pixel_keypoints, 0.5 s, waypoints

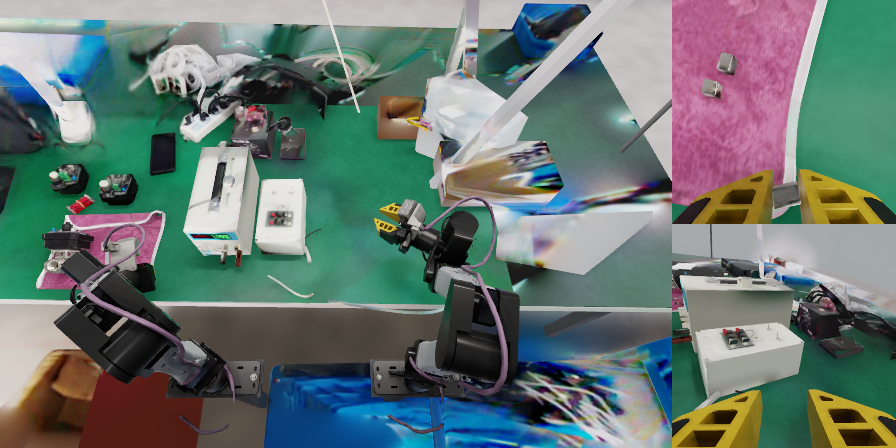R 105 -16 827, -85 -44 29, 51 -82 26, 24. L -489 124 907, -14 -11 98, 97 -20 12, 13. Camera 895, 2 -51 -86

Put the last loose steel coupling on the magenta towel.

R593525500542499501549480499 L269578516294557512286560513
